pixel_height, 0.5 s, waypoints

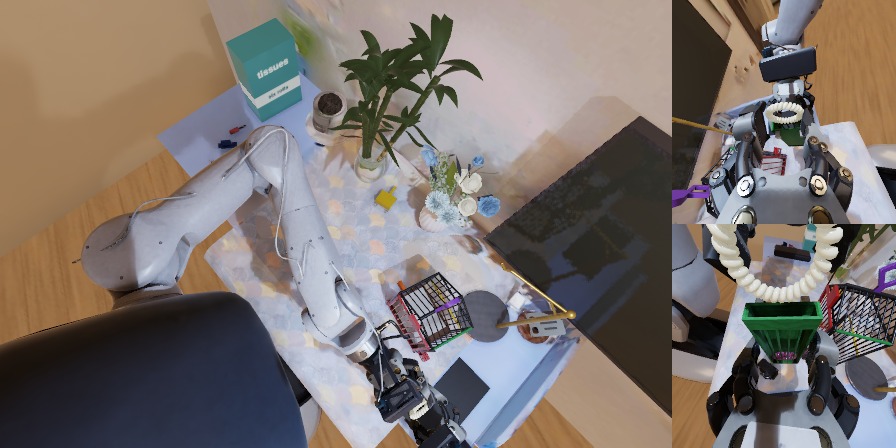R 175 807 -89, -54 30 79, 78 -16 60, 68. L 157 713 -94, 66 33 -67, -75 37 -56, 44. Camera 1020, 0 93 36, 100 0 0

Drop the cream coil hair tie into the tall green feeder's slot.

R416396213500500500484 L417403295500500500489
